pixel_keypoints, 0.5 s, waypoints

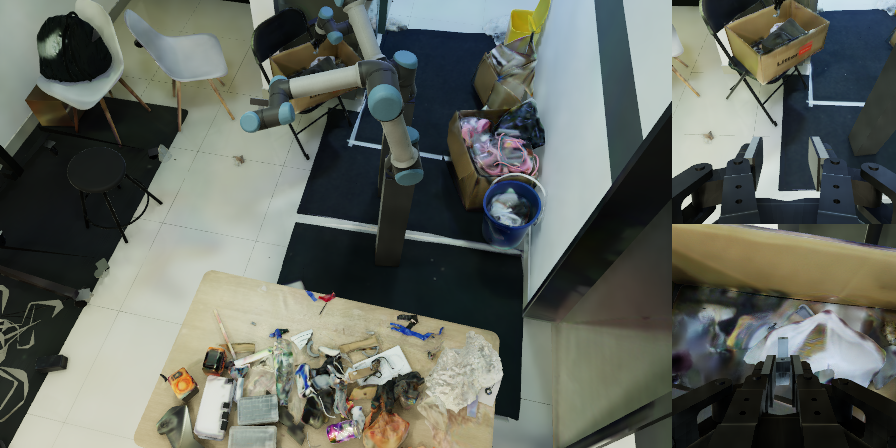R -114 -1056 3056, -21 31 93, 77 -54 35, 11. L -272 -448 2146, 15 -27 95, 98 15 -11, 34. Camera 1887, 0 -56 -83

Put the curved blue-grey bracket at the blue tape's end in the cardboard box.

R485214497476238494486229500 L427344500443341500428339500
